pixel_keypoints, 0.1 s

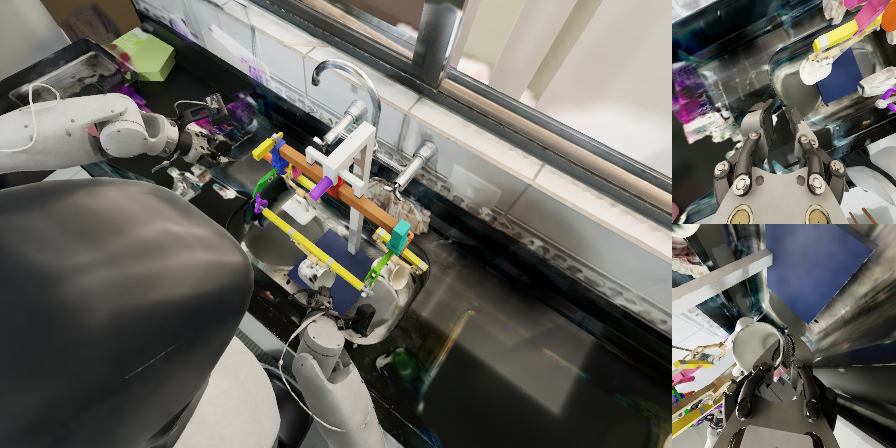R -38 169 945, 0 -32 95, -34 89 30, 8. L -258 -159 895, 57 9 81, 45 80 -41, 19. Camera 931, 0 -45 -89

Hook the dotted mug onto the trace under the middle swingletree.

R483640500487595501484605499 L347381500395412499389390502
